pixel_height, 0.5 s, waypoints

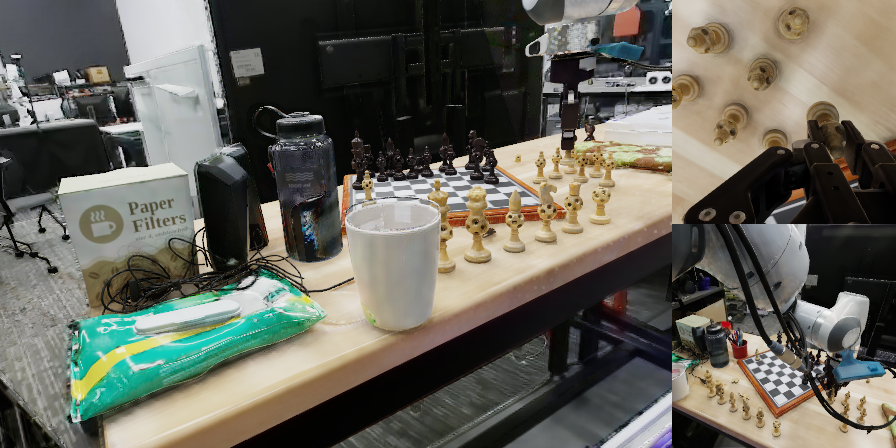R 442 173 871, 2 100 -1, -42 0 -91, 20. Camera 266, -3 33 94, 100 9 0

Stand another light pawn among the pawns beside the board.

R566158061501499502480
